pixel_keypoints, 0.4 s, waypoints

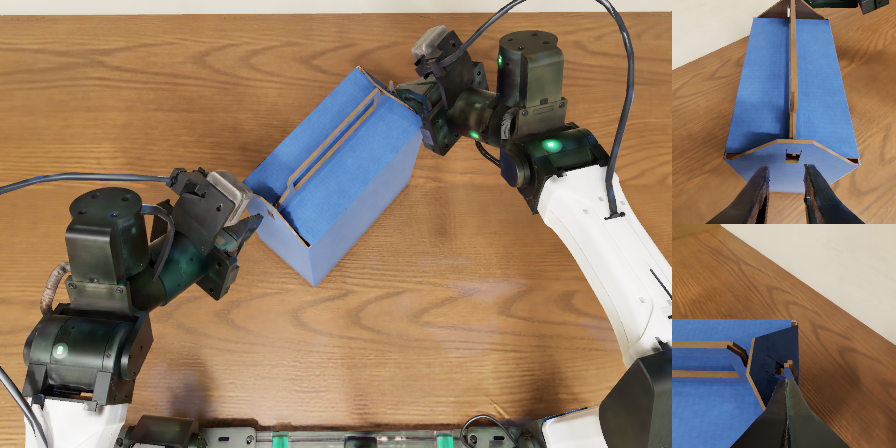R 89 -169 724, -67 -37 64, 64 -72 26, 0. L -104 -8 644, 55 -44 71, 77 60 -22, 22. Camera 883, 0 -32 -95

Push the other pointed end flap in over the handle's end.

R647340501564312500574297500 L335571519425512519401483518
